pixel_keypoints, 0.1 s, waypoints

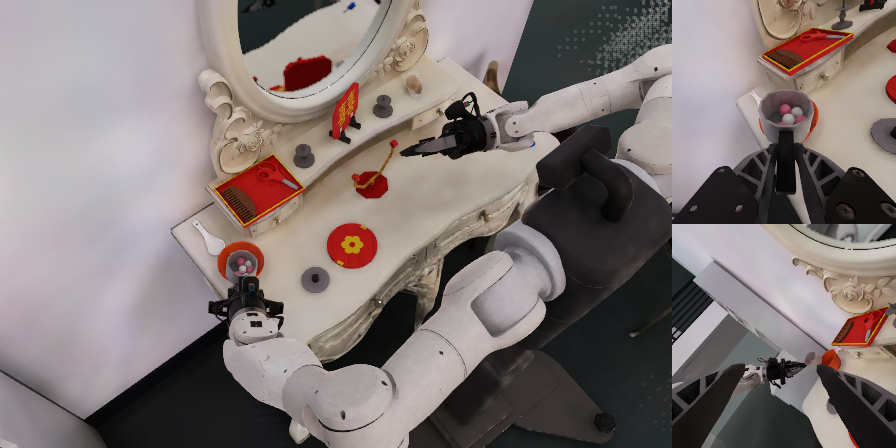R 167 -150 1203, -93 25 -26, -28 -3 96, 74. L -201 139 1216, -21 -33 92, 97 5 24, 16. Camera 1357, 0 -52 -85

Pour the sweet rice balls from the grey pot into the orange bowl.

R627377500588391498568397503 L402632500404593499396591502
